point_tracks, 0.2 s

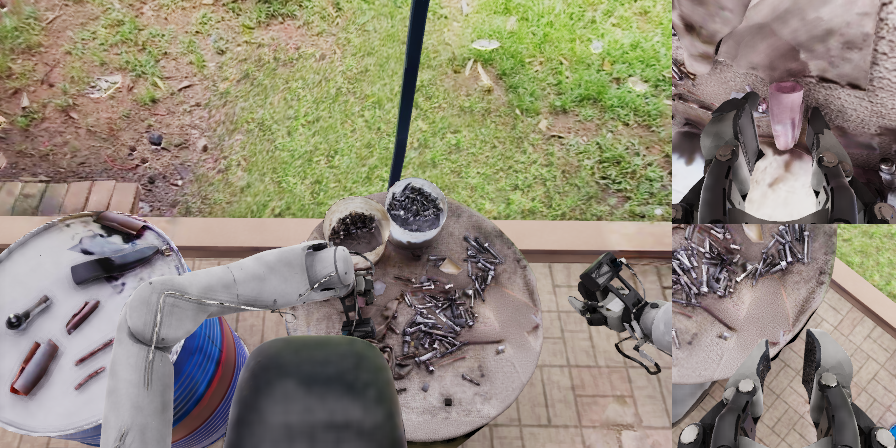R 474 141 984, -43 -16 89, 78 -57 28, 27. L 52 163 1170, 31 32 89, -94 21 25, 35. Camera 1136, -1 -46 -89
0: (636.4, 315.6, 0.878)
1: (569.6, 303.3, 0.977)
2: (584.9, 288.8, 0.991)
10: (342.7, 282.8, 1.062)
11: (346.9, 295.9, 1.177)
12: (369.6, 291.7, 1.163)

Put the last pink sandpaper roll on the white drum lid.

0: (636.3, 315.7, 0.878)
1: (569.5, 303.4, 0.977)
2: (585.0, 288.7, 0.991)
10: (341.8, 283.5, 1.066)
11: (353.1, 295.3, 1.176)
12: (361.3, 293.7, 1.171)
